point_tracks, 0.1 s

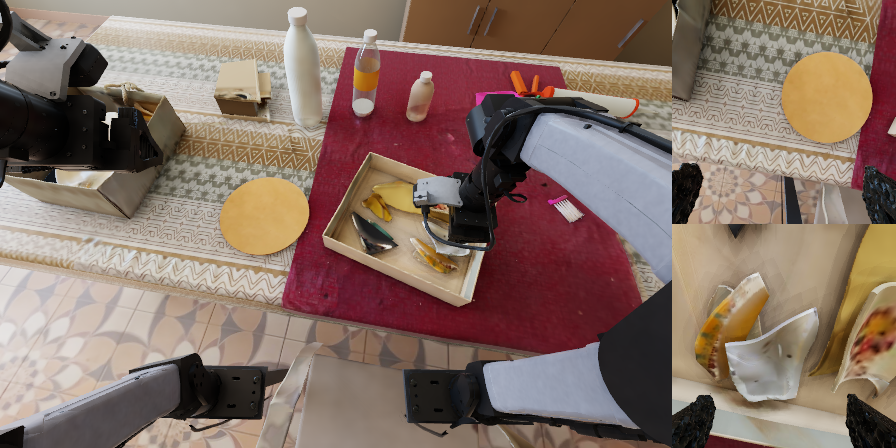R 231 -3 524, 1 45 89, 15 -89 44, 81. L -274 -86 338, 2 2 100, 100 1 -2, 94. Camera 556, 0 -46 -89
0: (484.0, 187.3, 0.416)
1: (455.6, 246.2, 0.502)
2: (453.4, 200.4, 0.546)
10: (-4.2, 116.1, 0.218)
11: (163.2, 155.9, 0.337)
12: (74.1, 155.7, 0.339)

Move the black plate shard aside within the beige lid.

0: (461.7, 186.6, 0.413)
1: (431.9, 244.8, 0.498)
2: (440.2, 203.0, 0.540)
10: (-4.3, 116.1, 0.218)
11: (163.2, 155.8, 0.337)
12: (74.0, 155.7, 0.339)
